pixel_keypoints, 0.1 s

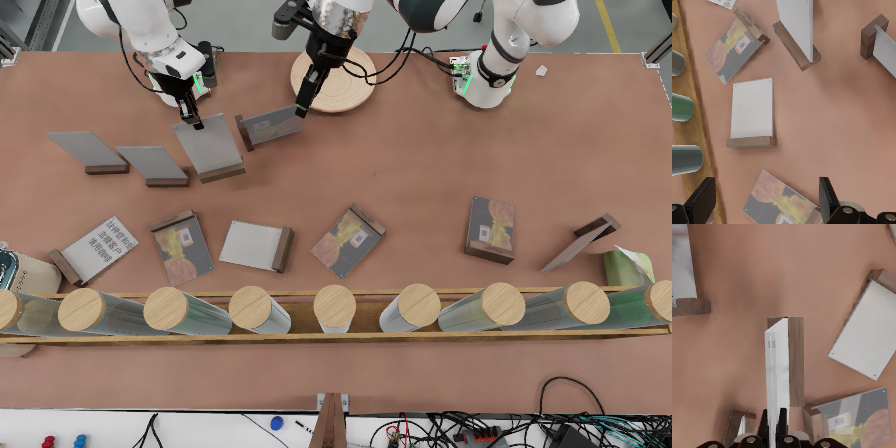R -342 -248 901, 5 51 86, 28 82 -51, 7. L -61 -248 753, -35 51 79, 27 -75 60, 76. Camera 1046, 0 -35 -94

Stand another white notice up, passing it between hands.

R345307539364355537364364543 L493236522482307509462329501
